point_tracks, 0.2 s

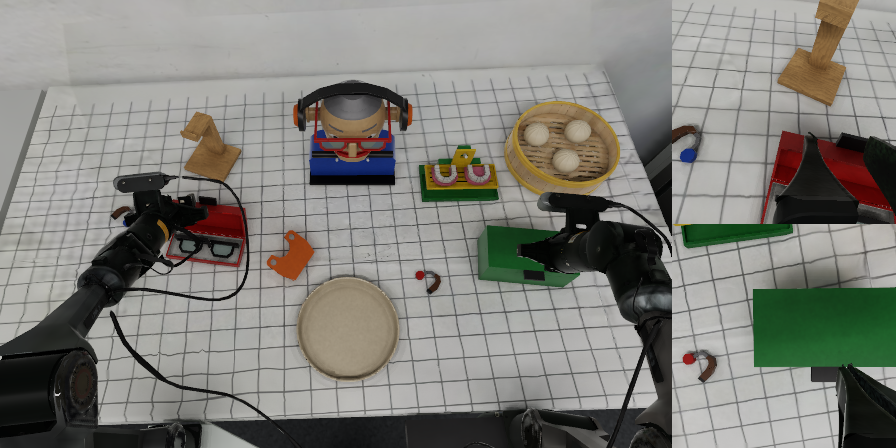R 361 55 760, 6 13 99, 99 8 -7, 0. L -298 -44 852, 2 -41 91, 99 -8 -6, 39. Camera 857, -3 -44 -90
0: (582.1, 251.2, 0.642)
1: (541.7, 255.9, 0.761)
2: (553.7, 257.0, 0.760)
10: (155.7, 227.0, 0.742)
11: (194.9, 199.6, 0.850)
12: (165.0, 202.3, 0.853)

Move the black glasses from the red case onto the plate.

0: (581.9, 251.3, 0.642)
1: (541.5, 256.0, 0.761)
2: (553.5, 257.1, 0.760)
10: (160.9, 228.3, 0.737)
11: (195.2, 202.7, 0.849)
12: (166.0, 211.5, 0.852)
